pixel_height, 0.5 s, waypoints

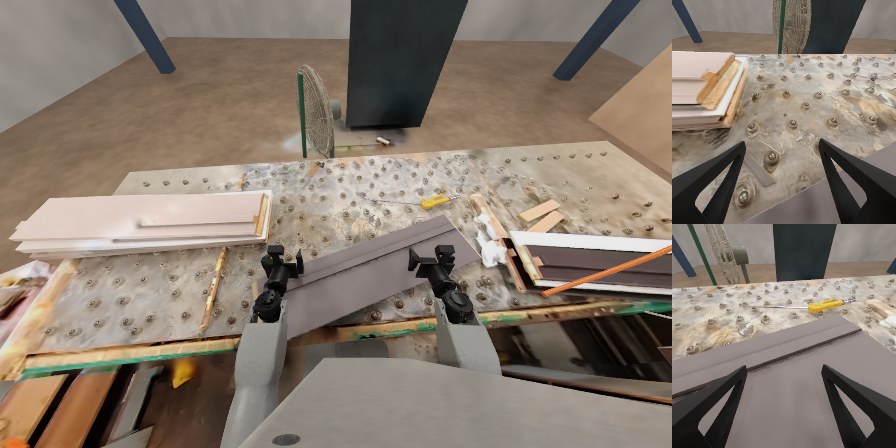R 309 611 277, 0 37 93, 100 3 -1, 89. L -176 626 280, 1 39 92, 100 -2 0, 87. Base. Camera 724, 0 84 54, 100 0 0

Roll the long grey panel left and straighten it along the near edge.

R425249111494471501476 L288256101494518500478 B500500500
